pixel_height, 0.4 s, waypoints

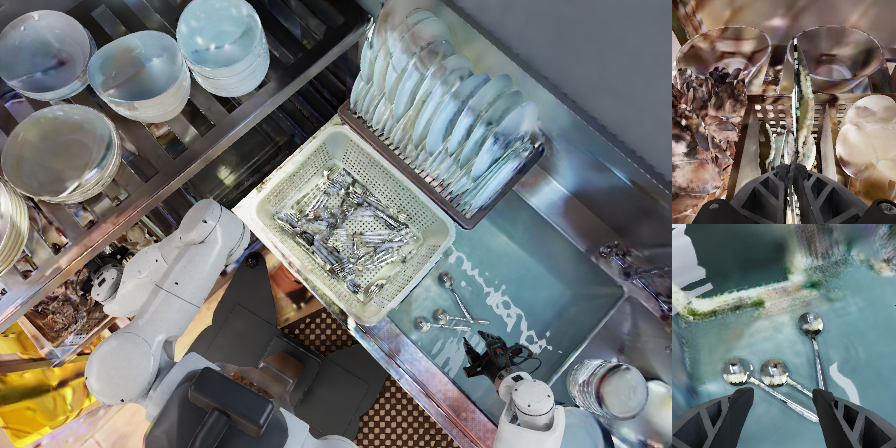R 357 1186 -45, -24 81 54, 92 0 40, 41. L -635 1198 170, -60 66 45, 63 4 77, 2. Camera 1367, 0 98 21, 100 0 0

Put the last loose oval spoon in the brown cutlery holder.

R474340182500500500499 L098257169500500499519
